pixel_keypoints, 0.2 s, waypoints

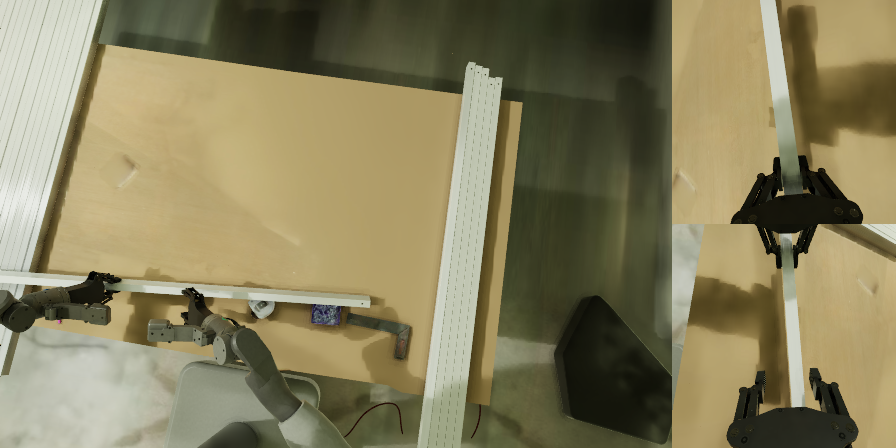R -354 189 1355, -60 -24 76, 10 -97 -23, 51. L -537 149 1403, 53 -14 83, -14 96 24, 19. Camera 1466, 0 -20 -98

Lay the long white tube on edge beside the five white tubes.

R371647501350643501350597500 L238613502283602500283591504
